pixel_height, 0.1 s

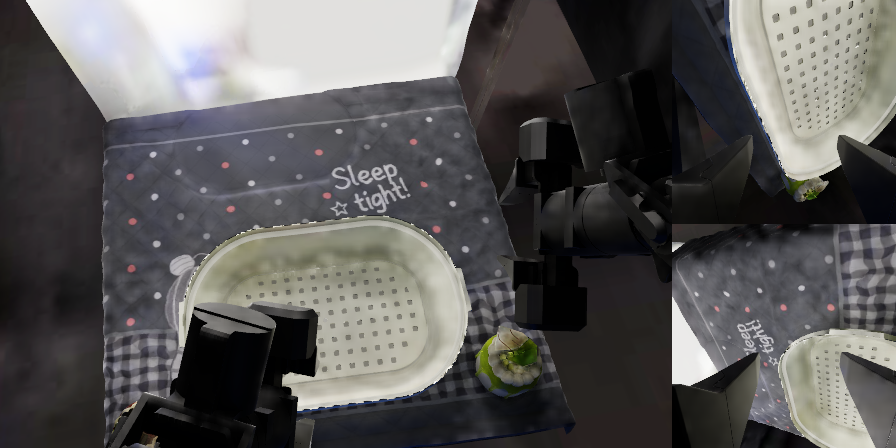R 173 537 271, -29 88 38, -5 38 -92, 52. L -27 583 117, 38 83 41, 9 -47 88, 55. Camera 691, 0 89 46, 100 0 0

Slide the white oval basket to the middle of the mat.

R507230154500500500499 L307395106500500500501
